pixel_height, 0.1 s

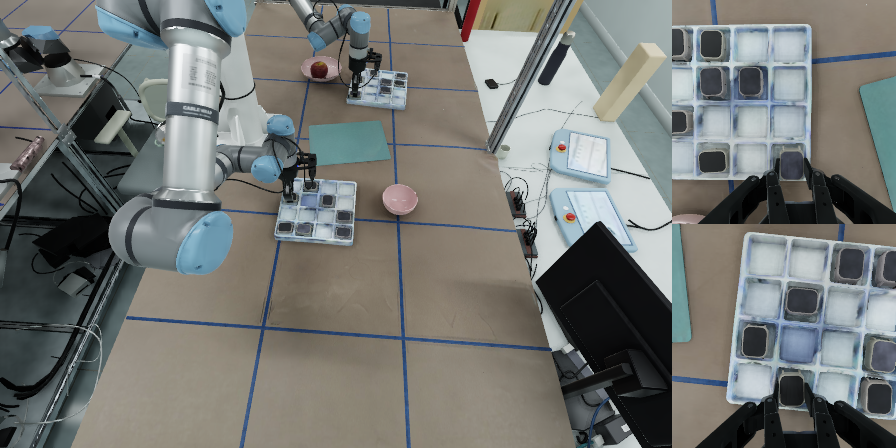R -146 961 795, 0 100 0, 4 0 -100, 39. L 103 952 1395, 0 100 0, -16 0 -99, 39. Camera 995, 1 82 57, 100 -2 0

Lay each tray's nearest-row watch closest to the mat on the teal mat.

R292190057500507500462 L356089063500493500462
